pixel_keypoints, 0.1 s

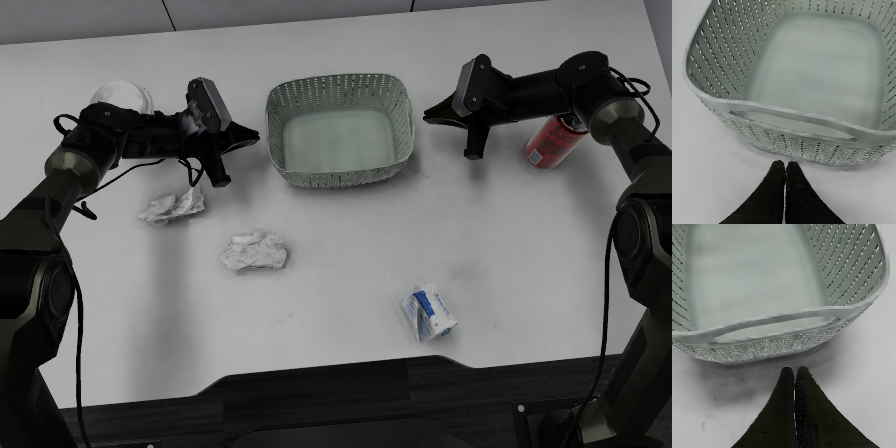R 143 -159 847, -75 4 67, 12 -97 20, 0. L -128 -127 849, 71 -8 70, 32 92 -21, 0. Camera 859, 0 -26 -96

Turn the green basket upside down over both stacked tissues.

R669320501592352501593333501 L344370500
